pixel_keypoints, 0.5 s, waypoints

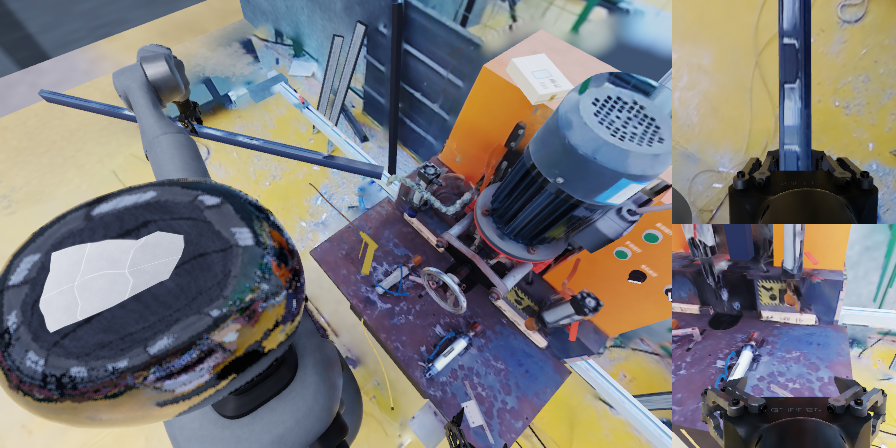R 329 447 722, 53 -28 80, 76 58 -30, 102. L -511 -346 1210, -3 38 93, 29 -88 37, 35. Camera 1016, 0 -48 -88

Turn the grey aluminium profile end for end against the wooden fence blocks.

L416315533422347524419351535
